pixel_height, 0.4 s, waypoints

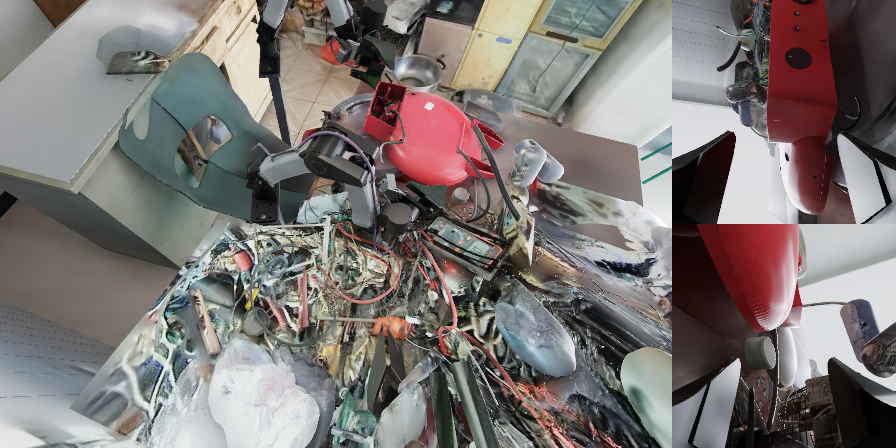R 268 735 468, 52 -1 85, 29 -94 -19, 72. L 146 660 830, -1 5 -100, -26 96 5, 85. Camera 810, 0 89 45, 100 0 0

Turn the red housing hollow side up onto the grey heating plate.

R434189069499496500501 L385083142501502500501
